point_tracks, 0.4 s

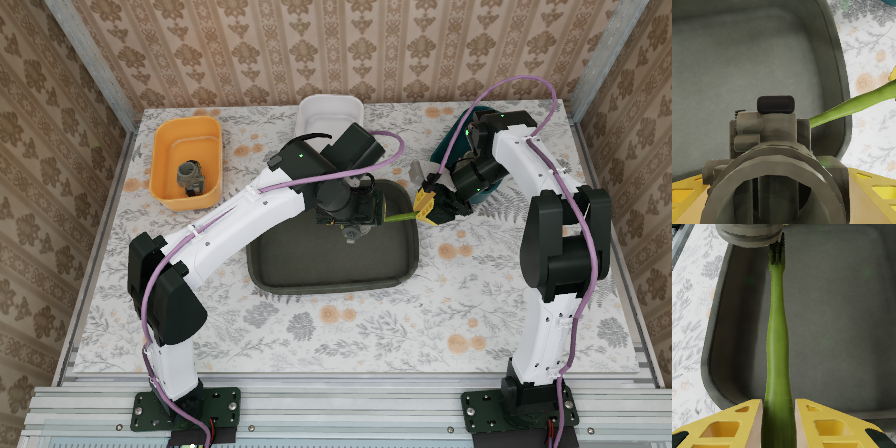R 164 -23 933, -71 50 50, -13 -78 61, 16. L 37 -18 880, 30 21 93, 95 1 -31, 59. Camera 956, -5 -50 -86
0: (474.0, 177.7, 0.873)
1: (423.3, 219.3, 0.922)
2: (418.9, 205.0, 0.943)
10: (336.5, 196.9, 0.768)
11: (377.8, 214.1, 0.867)
12: (335.9, 214.0, 0.892)

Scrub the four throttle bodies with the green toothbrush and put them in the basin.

0: (477.0, 185.4, 0.859)
1: (425.9, 228.9, 0.899)
2: (423.2, 221.9, 0.914)
10: (336.5, 197.0, 0.768)
11: (366.6, 214.2, 0.874)
12: (346.5, 214.1, 0.886)
